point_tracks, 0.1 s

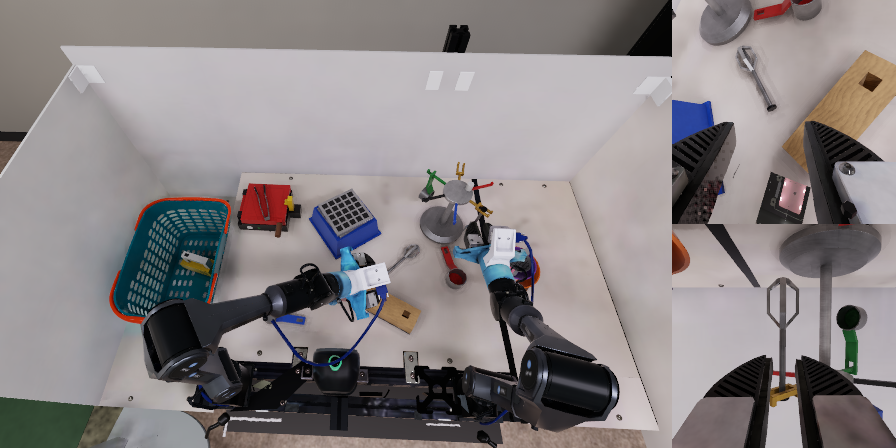R 373 10 901, 6 -66 75, -100 -5 4, 20. L 93 135 871, 57 4 82, 22 95 -20, 56. Camera 1077, -1 -50 -86
0: (493.0, 262.3, 0.811)
1: (488.2, 228.3, 0.900)
2: (472.5, 227.5, 0.902)
10: (347.2, 282.7, 0.772)
11: (377.0, 293.1, 0.863)
12: (369.5, 263.0, 0.878)

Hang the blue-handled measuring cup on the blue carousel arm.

0: (493.3, 263.1, 0.811)
1: (488.4, 229.9, 0.902)
2: (472.5, 229.1, 0.904)
10: (329.5, 289.9, 0.774)
11: (349.6, 304.8, 0.874)
12: (346.5, 276.7, 0.891)
